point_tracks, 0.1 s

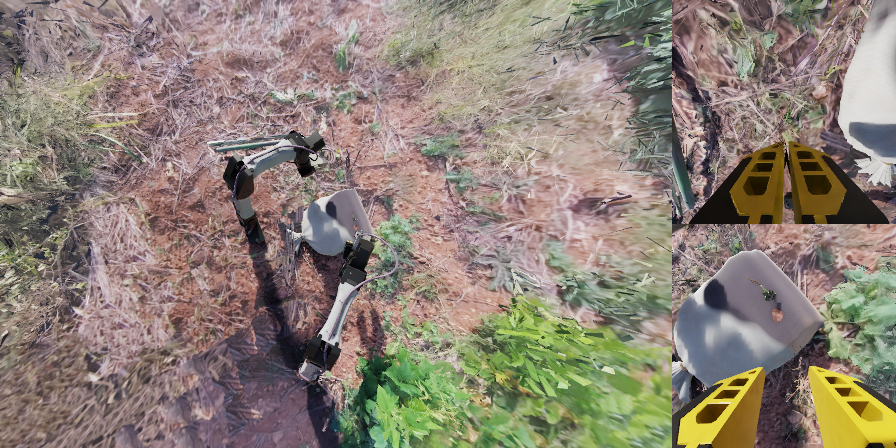R 84 91 1067, 7 -37 93, 96 28 4, 44. L -132 -234 1165, 3 22 97, 41 89 -21, 4. Camera 1229, 0 -21 -98
0: (356.3, 260.4, 0.956)
1: (349.0, 243.7, 1.066)
2: (363.6, 248.0, 1.068)
10: (302.9, 159.9, 1.048)
11: (307.9, 174.5, 1.163)
12: (305.8, 170.0, 1.168)

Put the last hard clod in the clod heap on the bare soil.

0: (358.8, 248.7, 0.973)
1: (349.4, 233.7, 1.081)
2: (363.7, 237.0, 1.087)
10: (299.7, 161.4, 1.090)
11: (305.8, 174.5, 1.205)
12: (304.8, 170.6, 1.209)
